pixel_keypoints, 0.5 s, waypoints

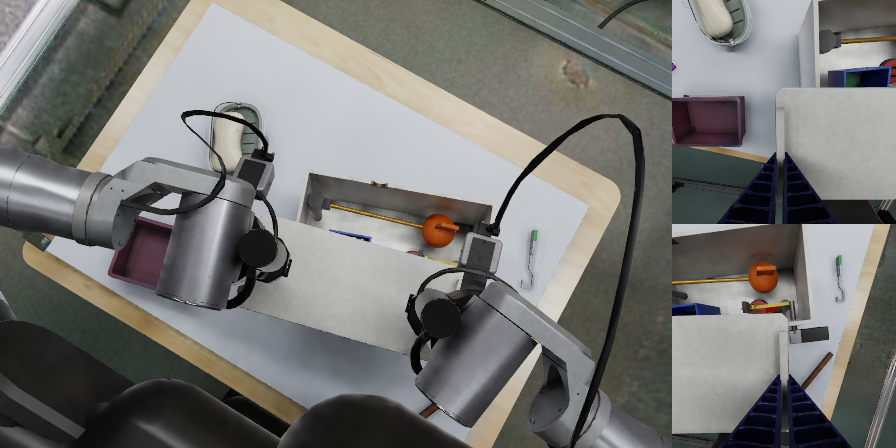R 150 116 924, 7 -6 100, 96 27 -5, 8. L -112 45 939, 4 7 100, 96 26 -6, 8. Camera 1125, 0 -20 -98

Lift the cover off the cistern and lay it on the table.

R594735516582694514595701514 L374604517400605515386598515
